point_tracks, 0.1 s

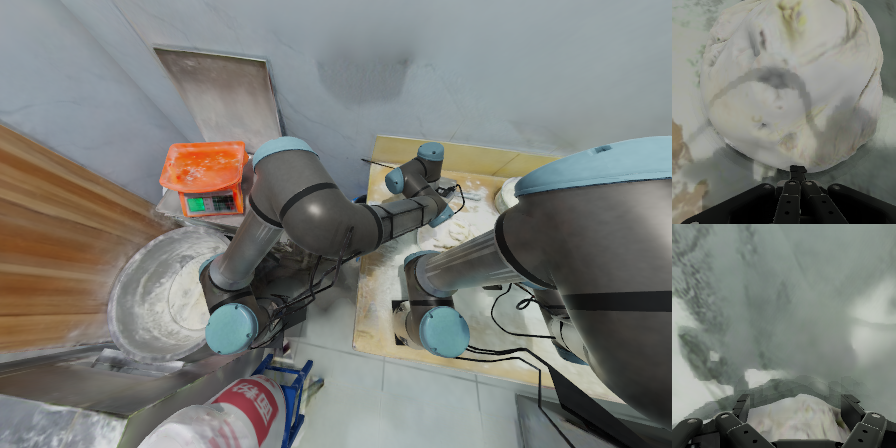R 554 182 736, -23 20 95, -66 68 -30, 88. L 377 -27 802, 26 65 71, -74 61 -28, 0. Camera 770, -1 -39 -92
0: (511.8, 271.6, 0.622)
1: (483.4, 260.3, 0.752)
2: (471.5, 281.2, 0.719)
10: (426.5, 196.6, 0.717)
11: (422.8, 219.2, 0.800)
12: (425.6, 216.3, 0.805)

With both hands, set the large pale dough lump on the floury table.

0: (510.5, 271.6, 0.624)
1: (482.2, 260.0, 0.755)
2: (470.3, 280.9, 0.722)
10: (428.7, 197.5, 0.712)
11: (425.3, 220.1, 0.795)
12: (428.2, 217.3, 0.800)
